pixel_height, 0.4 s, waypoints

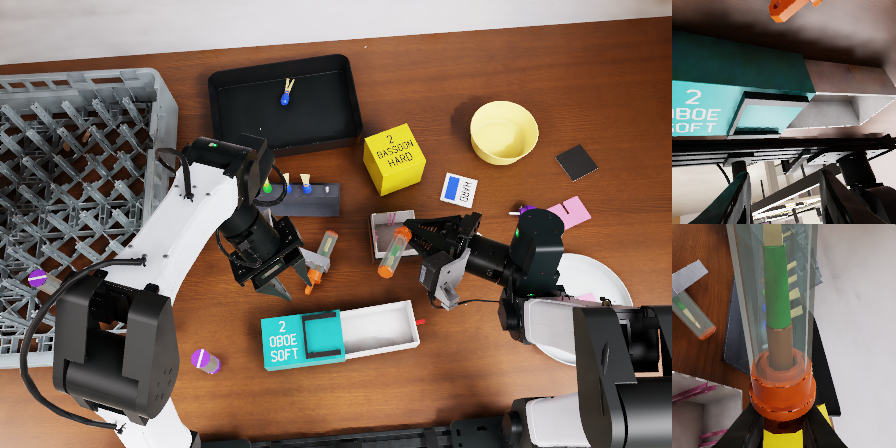R 104 790 294, -88 19 44, 7 -86 51, 20. L -69 788 209, 45 80 -39, 82 -20 53, 34. Camera 915, -1 93 36, 100 1 0

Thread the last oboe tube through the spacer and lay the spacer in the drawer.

R413231125500499501496 L296270112507473540500
